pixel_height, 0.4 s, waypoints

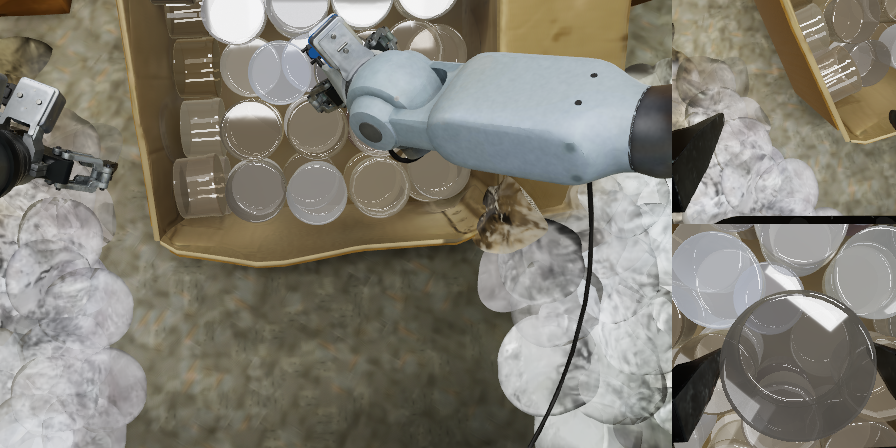R 10 888 549, -16 77 62, 74 -32 59, 91. L -298 774 363, 12 87 47, 94 5 -34, 101. Camera 1195, 0 94 33, 100 0 0

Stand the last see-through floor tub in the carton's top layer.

R345059298501501500486 L077152420501499501501
